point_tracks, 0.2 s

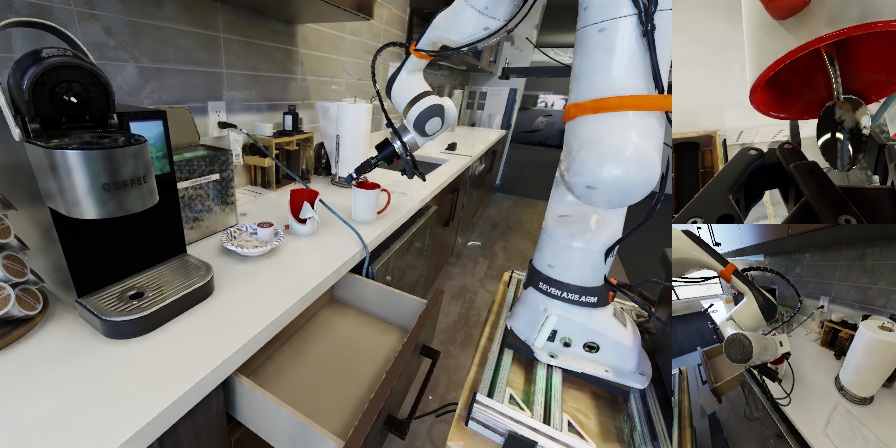R 42 -137 988, -80 54 27, -20 18 -96, 47. Camera 590, 6 -91 -40
0: (382.7, 155.7, 0.956)
1: (351.6, 178.7, 1.021)
2: (348.1, 179.8, 0.956)

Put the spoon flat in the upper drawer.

0: (383.4, 155.3, 0.955)
1: (352.0, 178.2, 1.018)
2: (348.7, 179.2, 0.956)
